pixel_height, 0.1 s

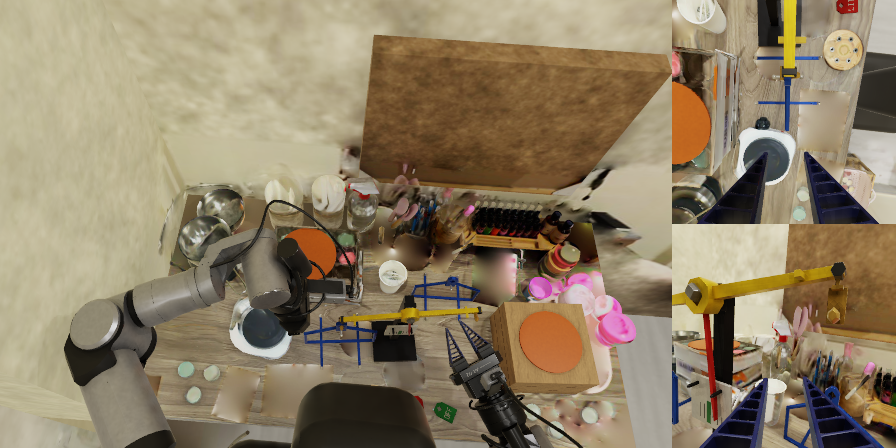R 296 1101 334, -46 -25 85, 89 -11 45, 34. L -39 1025 333, 26 96 2, 6 0 -100, 35. Camera 1301, 2 88 48, 100 -2 0

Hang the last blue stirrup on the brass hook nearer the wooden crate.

R453324189490503516501 L305316277500500500501
